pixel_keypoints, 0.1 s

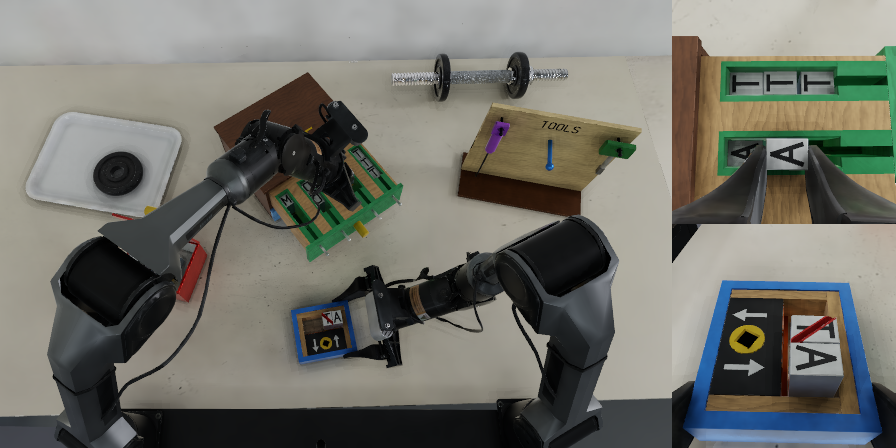R 18 173 843, -81 37 46, -20 -91 38, 88. L 10 -84 836, 40 7 91, 58 75 -31, 22. Camera 865, 1 -38 -92

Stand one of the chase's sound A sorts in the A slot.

R575623507520697515508614509 L473407498511435500501414496
